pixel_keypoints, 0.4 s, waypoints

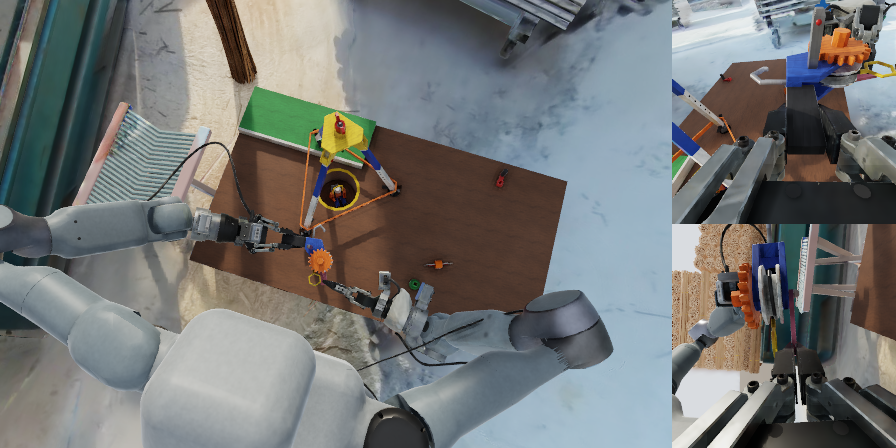R -22 139 1153, -91 -39 12, 8 12 99, 3. L -90 42 1156, 94 18 28, -16 98 -10, 24. Camera 1541, 0 -24 -97

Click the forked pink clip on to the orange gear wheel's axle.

R537617501490586504491586498 L413514499462534500463521498
